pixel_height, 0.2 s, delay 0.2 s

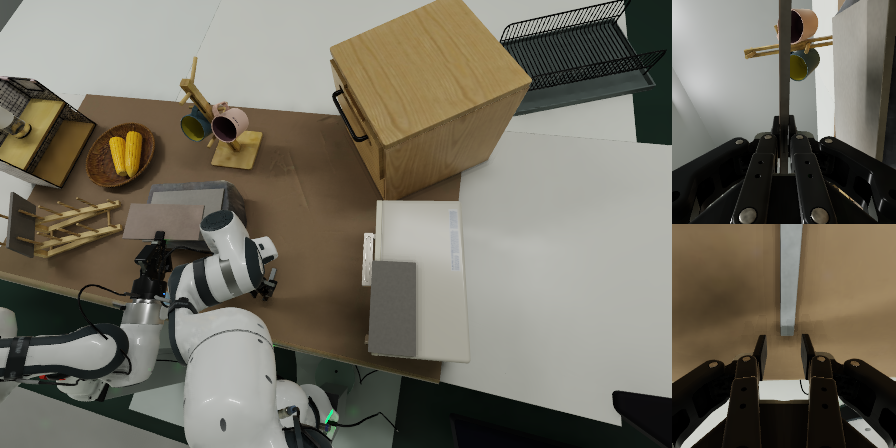R -352 885 115, -6 94 -32, 97 -2 -23, 34. L -565 706 246, 3 -2 100, -15 99 2, 9. Camera 921, -14 93 34, 99 15 0

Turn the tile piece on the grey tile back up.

R260297041515502498500 L149233253499498553491
